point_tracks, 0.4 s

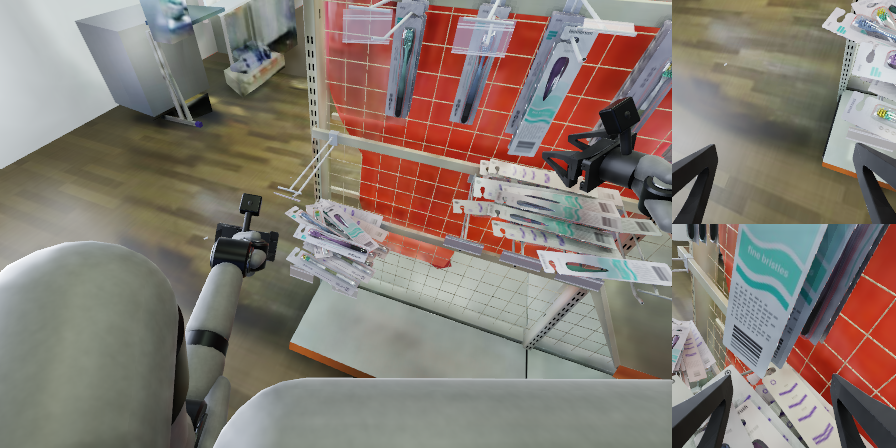R 425 -143 625, -40 -47 79, 84 -52 11, 62. L -209 37 812, -11 -8 99, 98 17 13, 89. Base. Camera 1305, 0 -69 -72
0: (631.2, 169.7, 0.531)
1: (544.5, 159.0, 0.621)
2: (577.8, 137.5, 0.630)
10: (242.2, 246.3, 0.693)
11: (272.8, 242.5, 0.819)
12: (227.6, 235.3, 0.805)
base: (0.000, 0.000, 0.000)

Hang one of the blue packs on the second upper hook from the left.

0: (632.6, 165.8, 0.544)
1: (543.8, 174.8, 0.635)
2: (567.8, 150.6, 0.658)
10: (242.3, 246.4, 0.693)
11: (272.8, 242.6, 0.819)
12: (227.7, 235.4, 0.805)
